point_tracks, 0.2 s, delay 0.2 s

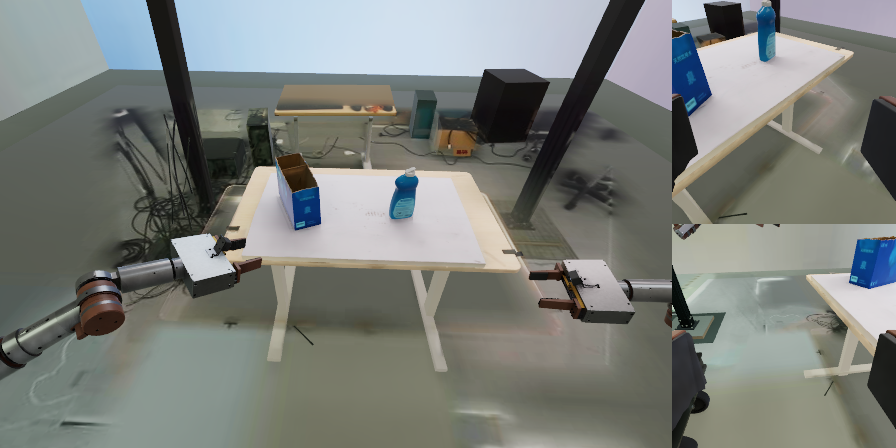R 473 150 739, -97 3 25, 17 -64 75, 72. L -203 68 737, 76 -14 64, 61 52 -61, 72. Base. Camera 751, 1 -76 -65
0: (602.0, 289.9, 0.709)
1: (547.2, 305.3, 0.705)
2: (535.1, 273.8, 0.774)
10: (193.4, 265.0, 0.660)
11: (256.8, 265.2, 0.709)
12: (239.3, 242.4, 0.765)
base: (0.000, 0.000, 0.000)

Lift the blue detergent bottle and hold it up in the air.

0: (602.1, 290.0, 0.709)
1: (547.3, 305.4, 0.705)
2: (535.1, 273.8, 0.773)
10: (193.4, 265.0, 0.660)
11: (256.8, 265.1, 0.709)
12: (239.3, 242.3, 0.765)
base: (0.018, -0.008, 0.014)
